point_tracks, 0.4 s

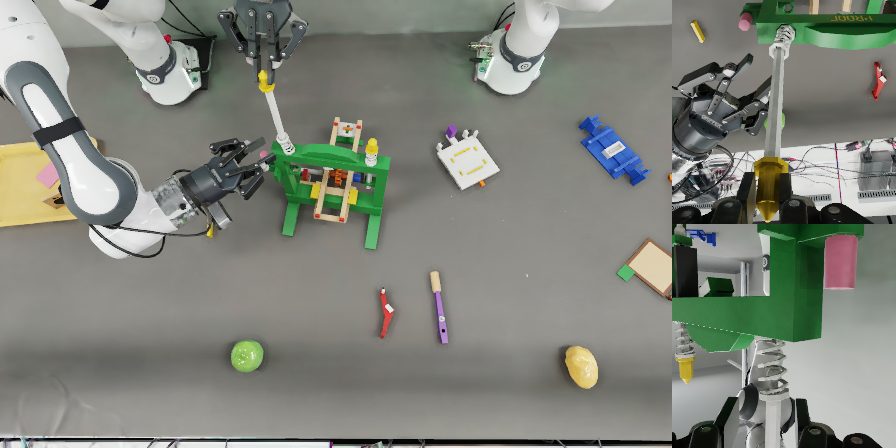R -144 -150 811, 82 -55 18, -57 -77 28, 37. L -113 -237 638, -9 77 63, 99 15 -4, 16. Camera 1061, -4 -32 -95
0: (212.5, 181.3, 0.790)
1: (272.0, 160.0, 0.803)
2: (257.1, 139.7, 0.819)
10: (263.2, -11.9, 0.562)
11: (275.9, 76.0, 0.637)
12: (253.5, 72.8, 0.639)

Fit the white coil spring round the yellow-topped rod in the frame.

0: (212.5, 181.3, 0.790)
1: (272.0, 160.1, 0.803)
2: (257.0, 139.7, 0.819)
10: (268.8, -3.5, 0.581)
11: (276.4, 80.5, 0.655)
12: (264.4, 78.9, 0.656)
